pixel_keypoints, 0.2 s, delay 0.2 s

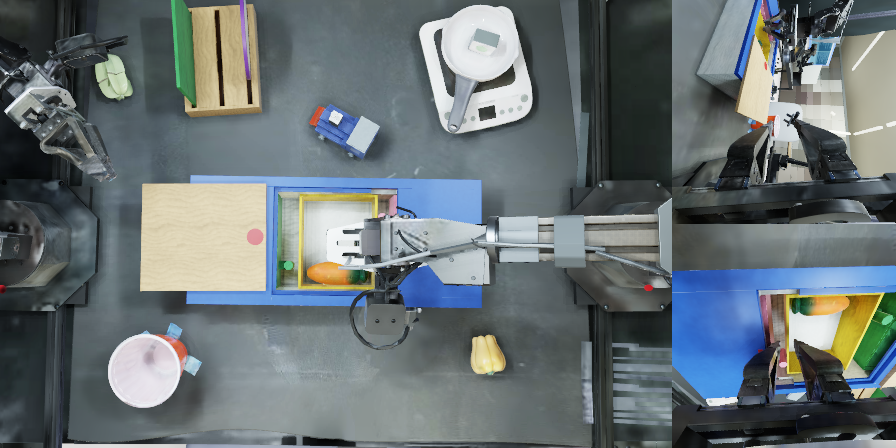R 61 26 776, -2 6 100, -100 -2 -2, 19. L -294 -67 668, 71 69 17, 15 9 -99, 30. Camera 848, 1 -6 -100

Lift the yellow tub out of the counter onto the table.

R549523520547527516534527517 L194319500264422504274422497
